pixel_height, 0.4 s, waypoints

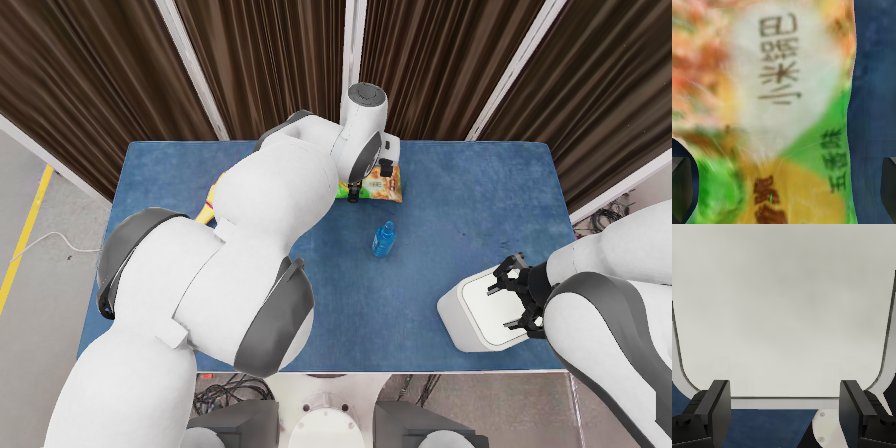R 297 630 103, -20 98 -7, 36 1 -93, 50. L 55 833 448, -1 100 -2, -12 -3 -99, 85. Camera 854, 1 93 38, 100 -1 0

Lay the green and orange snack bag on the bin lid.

R504306225500500500501 L357184013503501498501
